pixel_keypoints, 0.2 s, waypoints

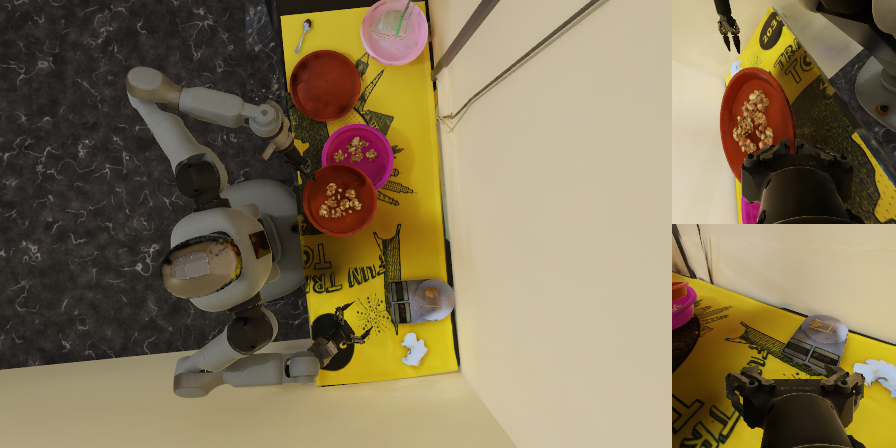R 95 304 1874, 67 -47 58, 58 82 0, 102. L -77 -145 1844, 47 57 68, -68 -27 69, 9. Camera 1994, 0 3 -100

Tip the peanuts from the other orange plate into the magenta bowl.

L461407499480444490483443495
